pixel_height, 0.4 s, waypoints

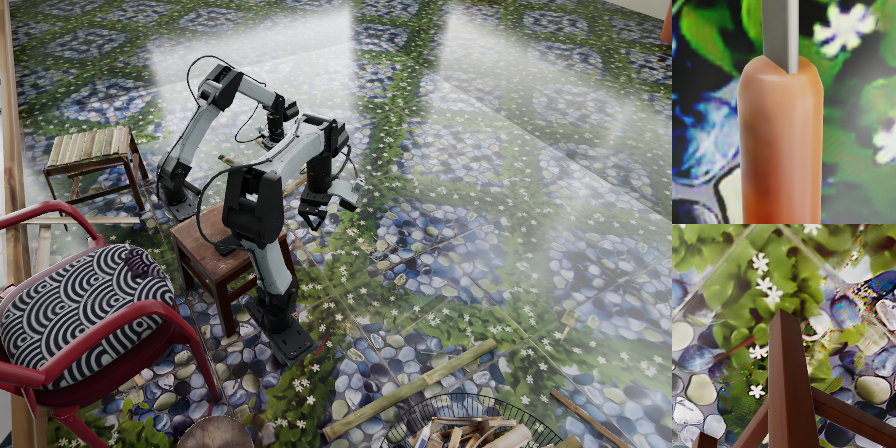R -39 730 768, -1 100 0, -24 0 -97, 94. L -222 991 1353, 0 100 -2, 75 2 67, 18. Camera 1072, 0 71 71, 100 0 0

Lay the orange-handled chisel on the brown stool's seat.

R320213342500500500501 L275155136502563498482
